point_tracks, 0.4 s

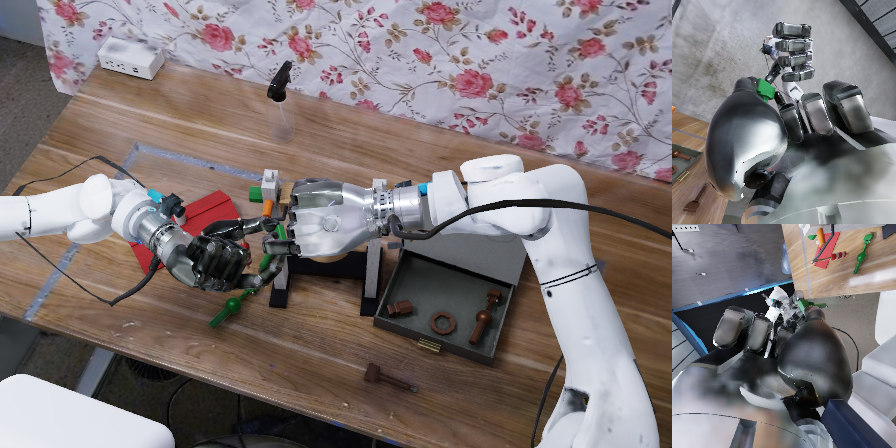R -63 17 1011, -44 13 89, 90 7 44, 25, tips 2 -154 238, 2 -189 240, 9 -149 145, 31 -152 138, 49 -153 126. L -83 20 1040, 87 -42 -26, 19 77 -61, 32, tips -34 151 226, -33 194 224, -17 159 128, 3 162 122, 21 171 111. Camera 1311, 0 -56 -83
0: (327.5, 225.2, 0.905)
1: (273.4, 235.3, 1.002)
2: (304.3, 237.3, 1.021)
3: (0.002, -0.154, 0.238)
4: (0.002, -0.189, 0.240)
5: (0.009, -0.149, 0.145)
6: (0.031, -0.152, 0.138)
7: (0.049, -0.153, 0.126)
10: (204.5, 273.0, 1.071)
11: (278.7, 253.1, 1.024)
12: (273.5, 223.8, 1.056)
13: (-0.034, 0.151, 0.226)
14: (-0.033, 0.194, 0.224)
15: (-0.017, 0.159, 0.128)
16: (0.003, 0.162, 0.122)
17: (0.021, 0.171, 0.111)

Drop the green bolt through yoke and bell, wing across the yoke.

0: (320.5, 229.6, 0.928)
1: (266.7, 238.7, 1.023)
2: (296.8, 239.9, 1.044)
10: (204.5, 272.9, 1.071)
11: (278.1, 249.3, 1.028)
12: (274.1, 227.1, 1.052)
13: (-0.034, 0.150, 0.227)
